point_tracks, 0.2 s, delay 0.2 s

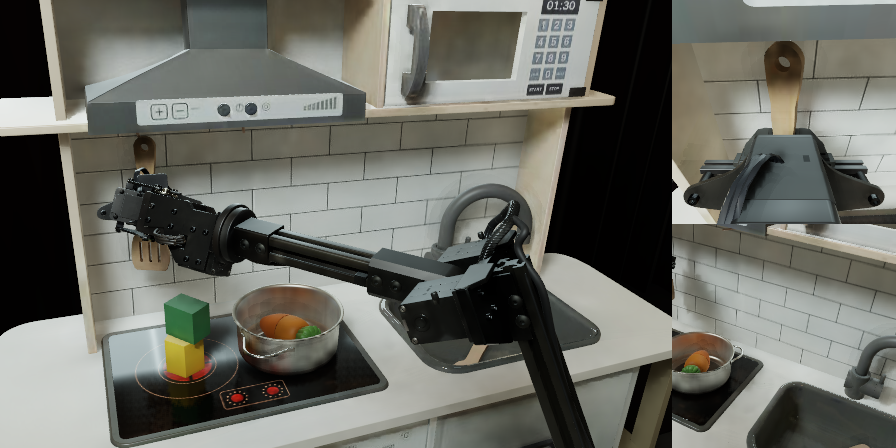R -200 -16 680, -34 -6 94, 94 -8 33, 17. Camera 418, 4 -92 -39
0: (156.6, 213.7, 0.567)
1: (130.5, 210.3, 0.673)
2: (166.4, 207.7, 0.686)

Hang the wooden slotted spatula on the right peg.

0: (157.0, 212.2, 0.561)
1: (138.6, 205.9, 0.671)
2: (158.2, 204.6, 0.677)
